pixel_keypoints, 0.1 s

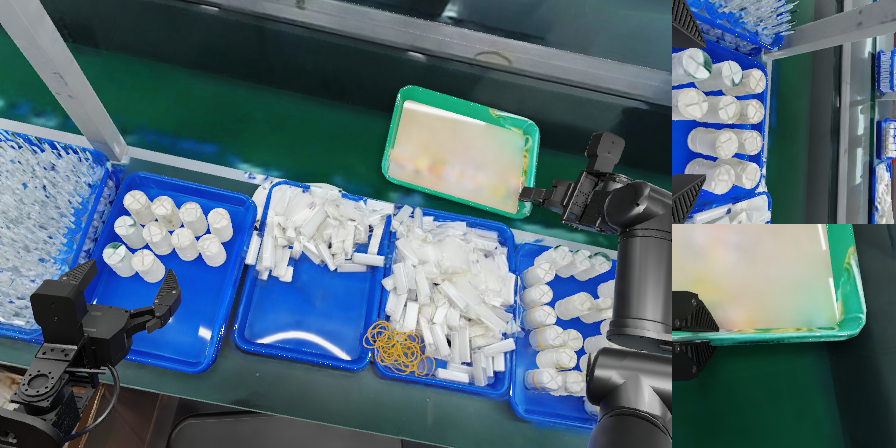R 413 -58 1053, -19 -10 98, 91 35 21, 8. L -306 61 749, 3 -56 83, 99 14 6, 108. Camera 907, 10 -34 -93

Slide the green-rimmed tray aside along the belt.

R738468499699461501706466499
